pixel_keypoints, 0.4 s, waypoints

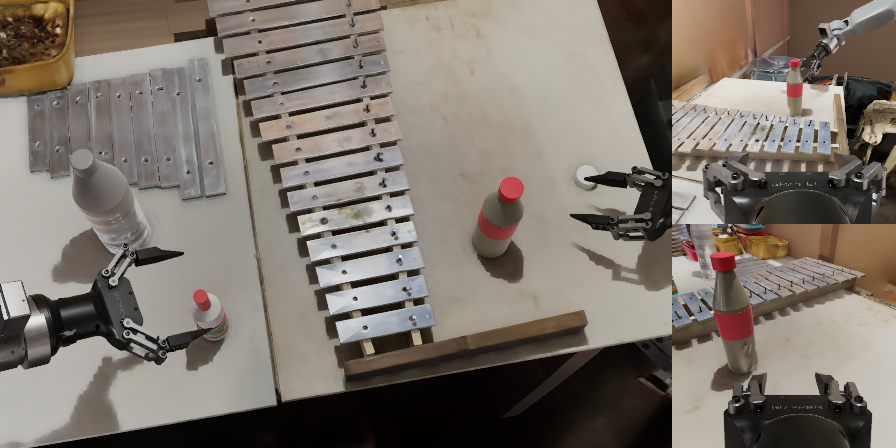R 346 -37 1166, -77 -14 62, 42 -84 34, 59. L -165 79 998, 83 -17 53, 39 86 -34, 101. Camera 1153, 0 -37 -93

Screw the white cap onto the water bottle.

R850468518757477521777415518 L155617530274639529237511528
